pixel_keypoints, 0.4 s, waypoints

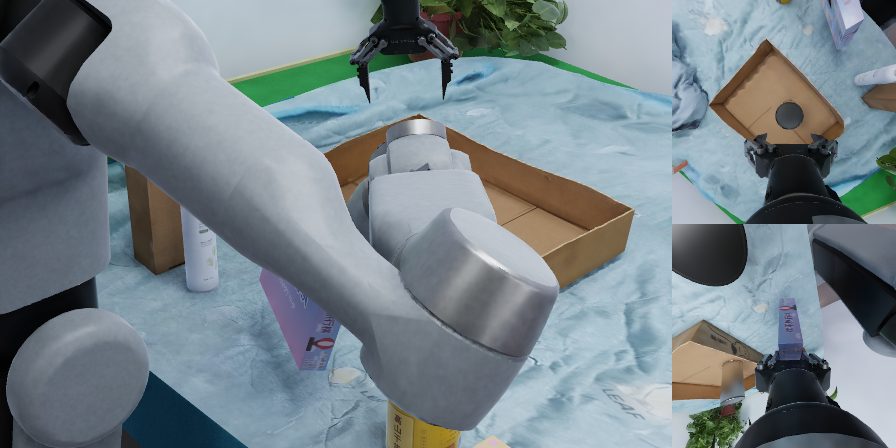R -35 55 1240, -41 31 86, -91 -9 -40, 32. L 99 -172 1468, 9 82 57, -99 4 10, 102. Camera 809, 0 -87 -50

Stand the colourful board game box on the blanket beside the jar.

R530556503493610495480618502 L565201500525321500615315500
